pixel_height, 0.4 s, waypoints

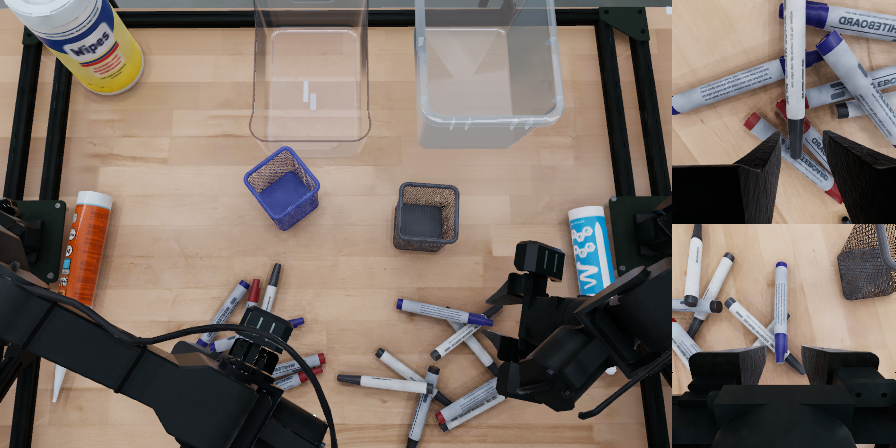R 207 710 32, -40 91 9, 21 0 98, 35. L -117 726 -51, -5 100 2, 41 0 91, 29. Camera 773, 0 98 22, 100 0 0

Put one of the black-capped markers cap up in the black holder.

R491317063500500500499 L248380030501500503471
